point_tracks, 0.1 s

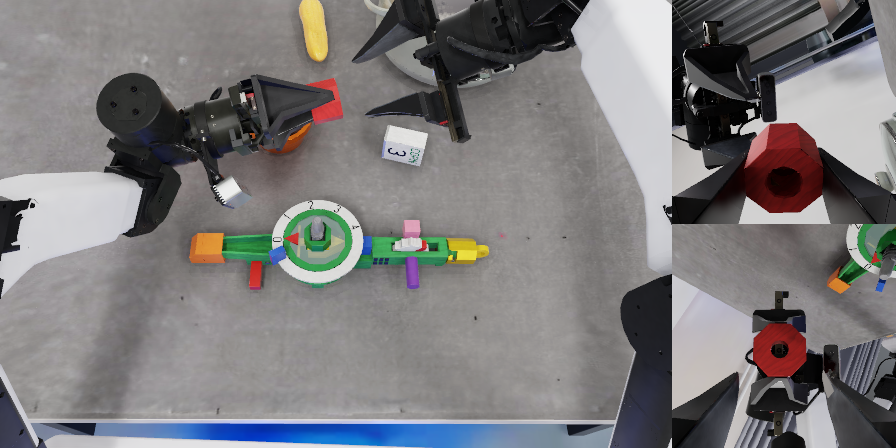R 33 -141 564, -82 23 53, 23 97 -6, 52. L -14 -130 593, 97 -23 -1, 2 4 100, 40. Camera 706, 2 -46 -89
0: (482.6, 36.4, 0.501)
1: (360.5, 50.8, 0.566)
2: (377.2, 118.8, 0.562)
10: (213.2, 127.3, 0.594)
11: (324.2, 108.1, 0.623)
12: (321.7, 93.7, 0.563)

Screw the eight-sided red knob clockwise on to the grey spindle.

0: (484.7, 32.9, 0.498)
1: (360.9, 46.1, 0.562)
2: (377.6, 115.3, 0.558)
10: (212.3, 125.5, 0.590)
11: (323.3, 100.9, 0.597)
12: (322.3, 96.1, 0.577)
